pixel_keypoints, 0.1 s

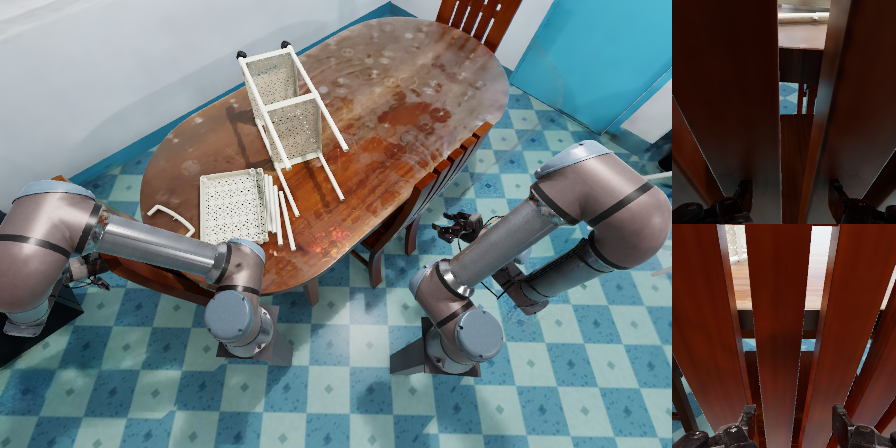R 394 -12 1212, -60 -33 73, 73 -60 33, 64. L -732 108 1190, 60 -20 77, 66 67 -34, 63. Camera 1021, 2 -46 -89

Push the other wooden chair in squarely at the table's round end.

R631512500597504502609487498 L270555503313551504304531501
